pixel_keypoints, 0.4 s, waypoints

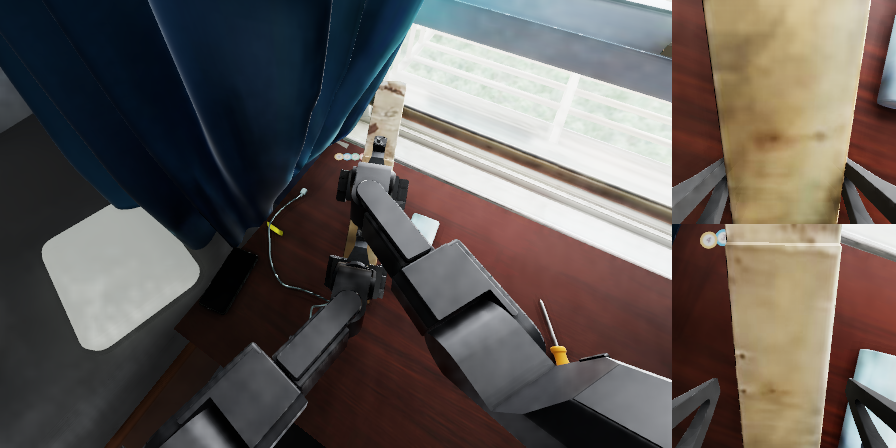R 83 -69 696, 11 5 99, 98 17 -12, 99. L 49 114 689, 12 5 99, 98 18 -12, 78. Base. Camera 684, -2 -50 -87

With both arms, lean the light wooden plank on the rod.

R534446537508452530559466531 L519585498538580501504570497 B500500500
